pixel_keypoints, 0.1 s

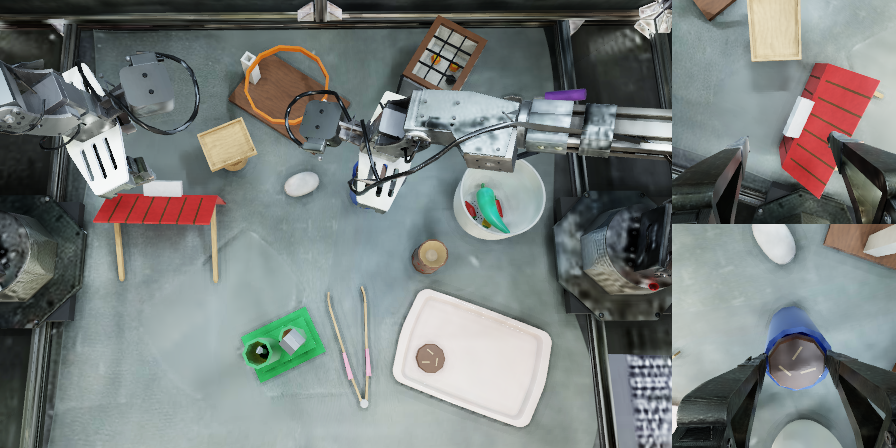R 51 -76 762, -21 16 97, 26 -94 21, 43. L -260 -94 694, 22 11 97, 39 90 -19, 64. Camera 845, 2 -21 -98

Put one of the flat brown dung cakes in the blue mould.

R561385500531448501539396499 L240355500315438499293350501
